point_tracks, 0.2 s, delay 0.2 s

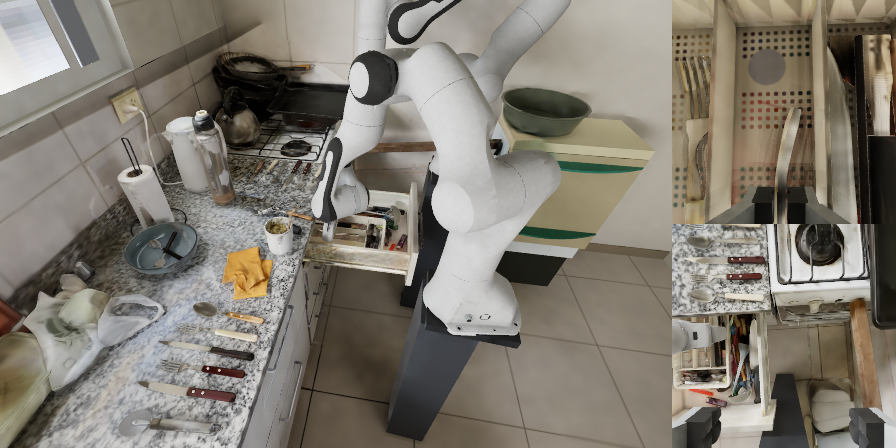R 112 -465 1123, 0 75 66, 23 -64 73, 75. L -17 26 1200, -10 75 65, 19 -63 75, 7. Camera 694, 0 -75 -67
0: (371.4, 49.5, 1.044)
1: (366.5, 93.0, 1.089)
2: (370.8, 83.5, 1.158)
10: (334.8, 205.3, 1.122)
11: (332.2, 228.8, 1.211)
12: (330.7, 233.6, 1.190)

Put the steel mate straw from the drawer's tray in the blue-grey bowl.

0: (371.3, 49.5, 1.044)
1: (366.4, 93.2, 1.088)
2: (370.8, 83.4, 1.159)
10: (348.0, 181.2, 1.044)
11: (344.5, 209.1, 1.130)
12: (343.3, 213.1, 1.112)
